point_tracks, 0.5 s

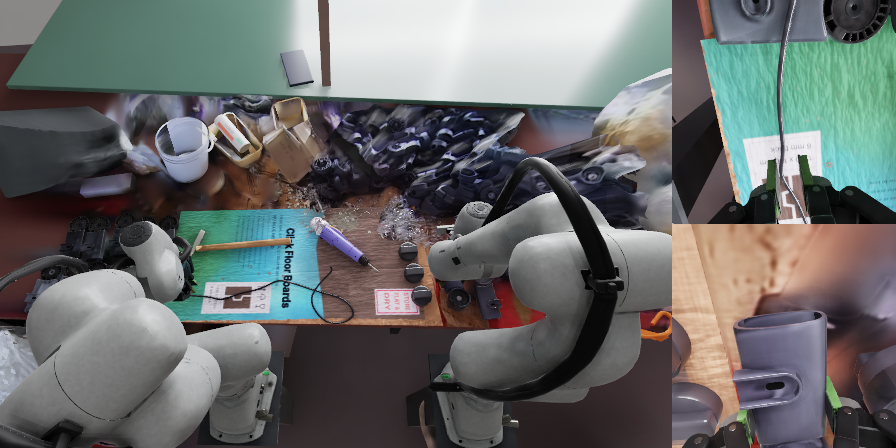R 354 179 1171, 4 62 78, 99 -14 7, 57. L -417 182 1105, 1 47 88, -2 -88 47, 20. Camera 1146, -1 -48 -88
0: (459.9, 261.0, 1.077)
1: (439.2, 284.3, 1.168)
2: (463.5, 280.4, 1.174)
10: (176.1, 272.0, 1.000)
11: (192.9, 280.5, 1.115)
12: (190.7, 293.8, 1.096)

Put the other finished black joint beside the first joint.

0: (459.8, 261.0, 1.081)
1: (437.0, 284.6, 1.172)
2: (465.4, 280.1, 1.178)
10: (176.1, 272.0, 1.000)
11: (192.9, 280.5, 1.115)
12: (190.7, 293.7, 1.096)
